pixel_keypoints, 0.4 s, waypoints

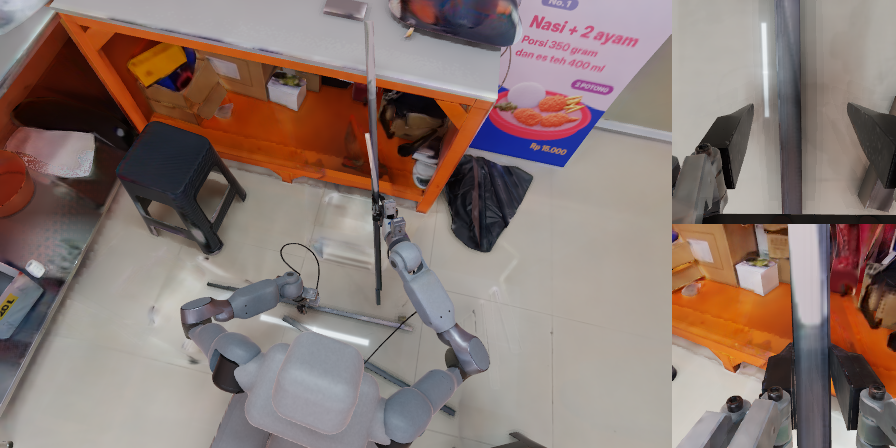R 144 -104 1401, -24 -70 67, 97 -21 14, 21. L -125 365 1728, 16 44 88, -22 89 -41, 61. Camera 1787, 5 -40 -91

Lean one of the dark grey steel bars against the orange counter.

R538452533538411520543413516 L466610500470633502474610498
